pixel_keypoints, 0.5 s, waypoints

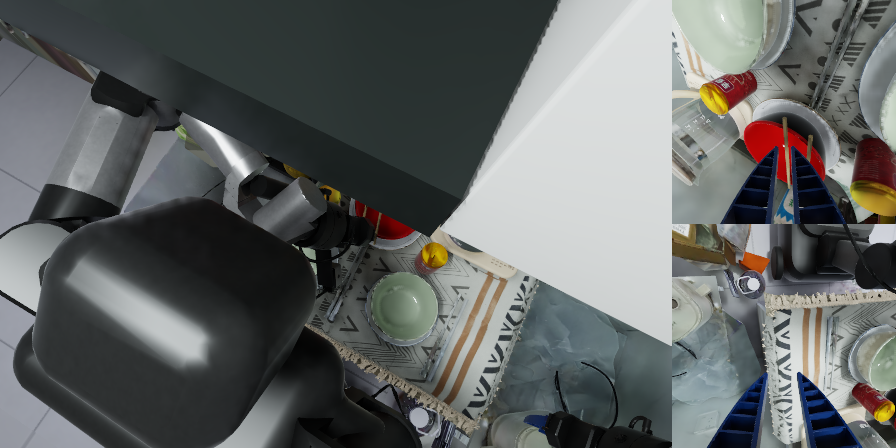R 360 357 712, -24 21 95, -83 -55 -9, 29. L 58 23 851, 49 13 86, -86 -7 50, 12. Camera 963, 0 -30 -96

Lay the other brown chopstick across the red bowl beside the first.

R758830500712809500689787500 L401414383436464385446469385
